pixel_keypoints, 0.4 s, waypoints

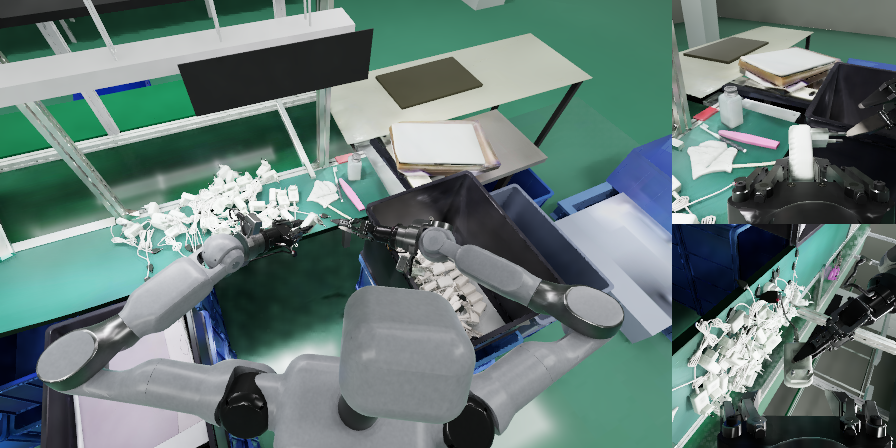R 6 1 1059, -89 -19 42, -36 -28 -89, 67. L -84 1 1083, 66 -24 71, 70 56 -45, 24. Camera 1134, 3 -56 -83

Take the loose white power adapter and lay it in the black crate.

R539512500508506504497492497 L444514502476503505473497496
